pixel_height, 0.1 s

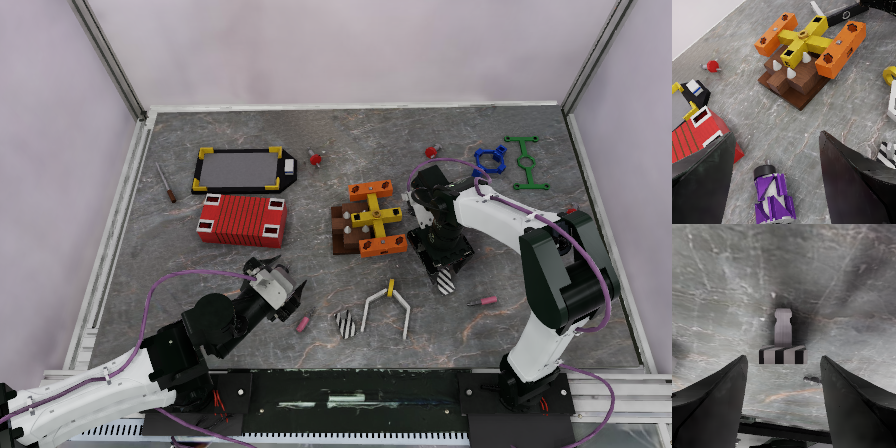R 199 917 415, -2 100 4, 92 0 40, 52. L -109 781 358, 63 11 77, 71 32 -62, 59. Camera 956, -3 86 50, 100 3 0

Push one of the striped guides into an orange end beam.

R442271034501501500499 L289271175500500500501
